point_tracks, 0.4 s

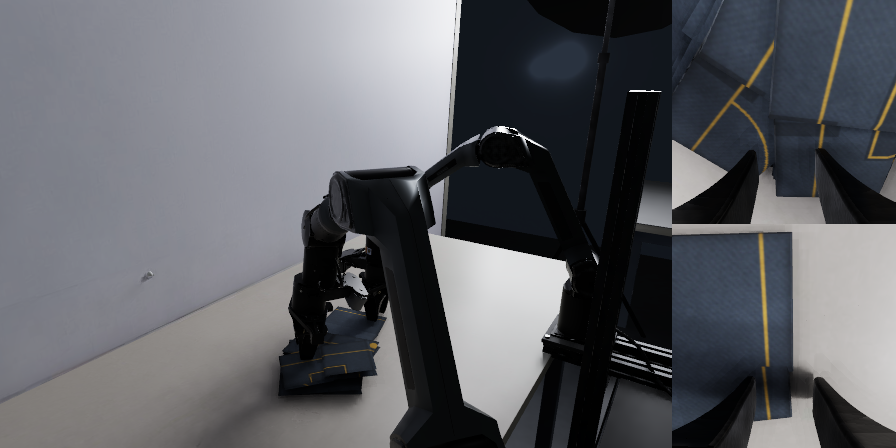R 85 186 1067, -3 95 32, 47 -27 84, 36. L -53 211 869, -10 92 37, 23 39 -89, 36. Camera 513, 0 -95 -30
0: (378.9, 258.9, 1.029)
1: (370.5, 316.4, 1.043)
2: (381.0, 305.5, 1.090)
10: (311.1, 284.8, 0.825)
11: (308.5, 355.0, 0.845)
12: (302.8, 335.8, 0.894)

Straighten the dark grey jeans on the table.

0: (378.8, 259.0, 1.029)
1: (370.6, 316.2, 1.044)
2: (380.7, 305.7, 1.090)
10: (311.2, 285.3, 0.825)
11: (308.5, 355.2, 0.845)
12: (302.9, 336.6, 0.893)
